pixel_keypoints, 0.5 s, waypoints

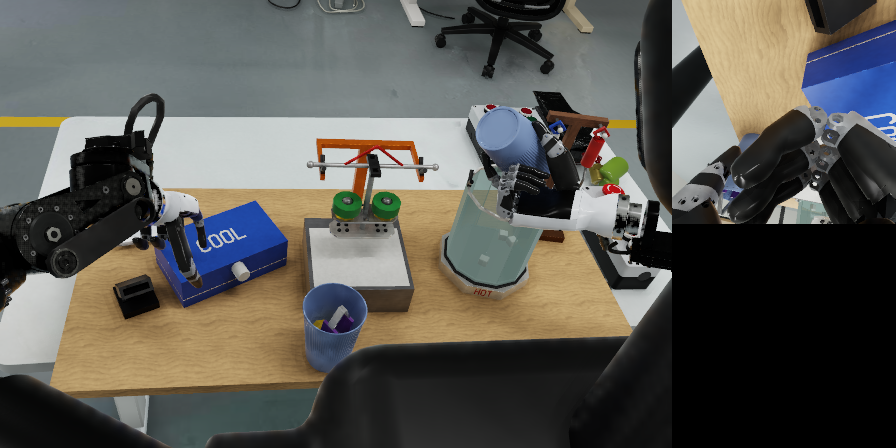R 229 -108 802, -34 -89 29, -76 44 47, 66, tips -47 113 182, -47 196 194, -54 128 145, -73 134 134, -93 140 125. L -179 50 802, 43 72 55, -10 -56 82, 74, tips 33 92 189, 34 196 197, 41 122 149, 63 127 142, 84 130 134. Camera 742, 10 -71 -70

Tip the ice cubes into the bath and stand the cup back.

R715516509668392502647420491t500500500 L310455500367524503362593497t500500500i500499500m500500500
